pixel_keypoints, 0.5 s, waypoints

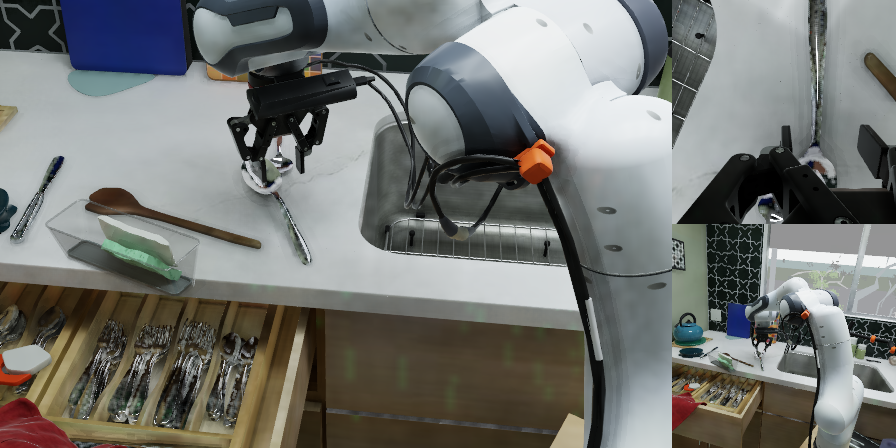R -78 -77 1199, 1 80 60, -93 23 -29, 54. Camera 1002, 0 -80 -61

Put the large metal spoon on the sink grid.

R440369541462466536425479540
